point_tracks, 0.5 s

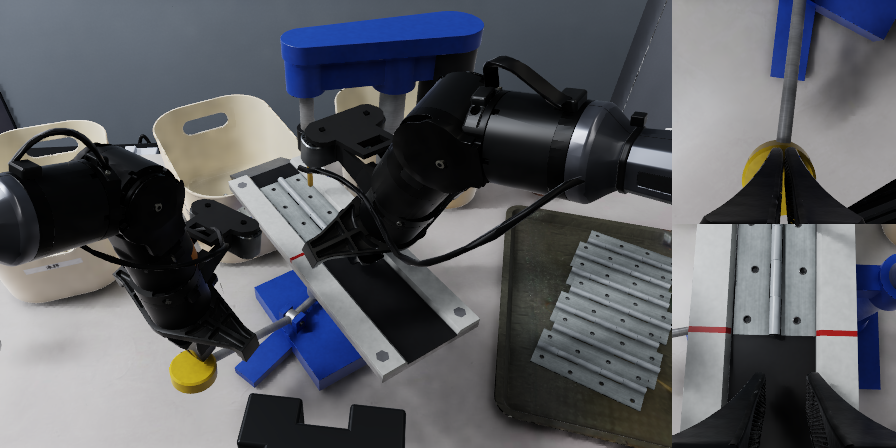R 29 20 558, -24 38 89, 84 -38 39, 24. L -137 124 568, 7 66 75, 84 37 -41, 0. Camera 597, 0 -74 -68
0: (406.8, 193.3, 0.451)
1: (346.1, 252.6, 0.550)
2: (381.9, 235.3, 0.567)
10: (167.9, 275.3, 0.478)
11: (210.0, 349.0, 0.564)
12: (195.6, 340.1, 0.572)

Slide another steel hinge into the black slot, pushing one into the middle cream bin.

0: (585.3, 204.6, 0.434)
1: (494.9, 277.8, 0.526)
2: (521.8, 253.2, 0.547)
10: (167.8, 275.4, 0.478)
11: (210.0, 348.9, 0.564)
12: (195.6, 340.0, 0.572)
